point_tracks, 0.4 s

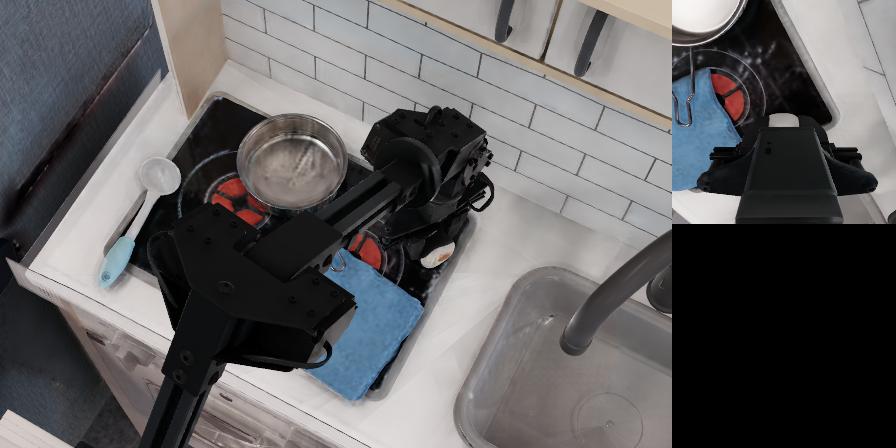R 80 9 934, 0 43 90, 86 -46 22, 25. Camera 879, 0 -42 -91
0: (441.3, 168.3, 0.825)
1: (406.8, 246.7, 0.929)
2: (450.5, 222.7, 0.938)

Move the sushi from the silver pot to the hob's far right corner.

0: (441.0, 169.4, 0.826)
1: (393.7, 254.7, 0.927)
2: (463.1, 216.4, 0.943)
